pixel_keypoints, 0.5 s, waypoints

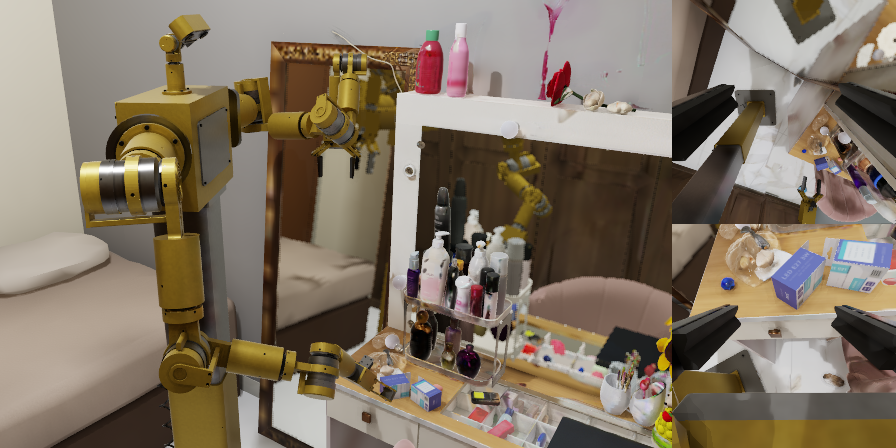R 97 422 1546, 32 43 84, 82 32 -47, 91. L 1 -150 2007, -1 94 35, 100 4 -9, 91. Camera 1104, 0 -94 -34

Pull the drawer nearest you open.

R503765528505770524540793520 L500380500
